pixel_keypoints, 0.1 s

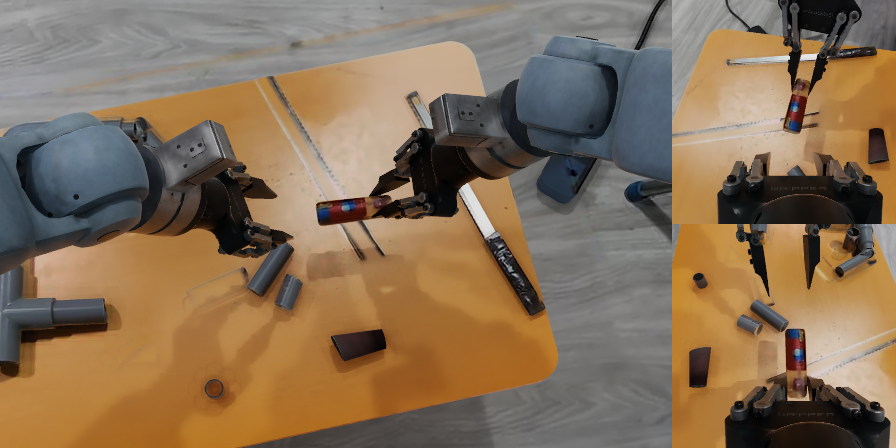R 45 -21 1052, -53 29 80, -12 -95 27, 22. L -60 -8 1017, 46 9 88, 36 89 -28, 48. Camera 1084, 0 -28 -96

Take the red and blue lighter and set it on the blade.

R638432515569490518568465513 L379485499452541502428463501
